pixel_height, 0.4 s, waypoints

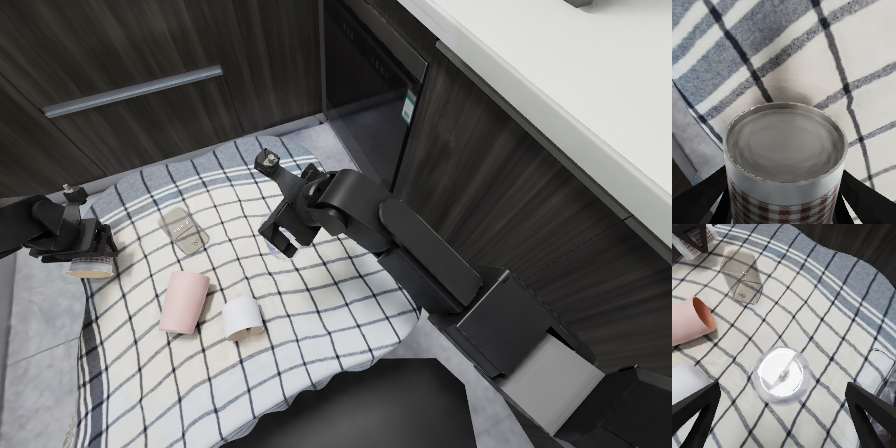R -89 436 275, -61 71 35, 48 -2 87, 98. L -495 574 258, -1 100 5, 99 0 14, 61. Base. Camera 615, 0 87 50, 100 0 0

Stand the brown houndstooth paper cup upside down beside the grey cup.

R283212179500500500501 L099248062544505503498
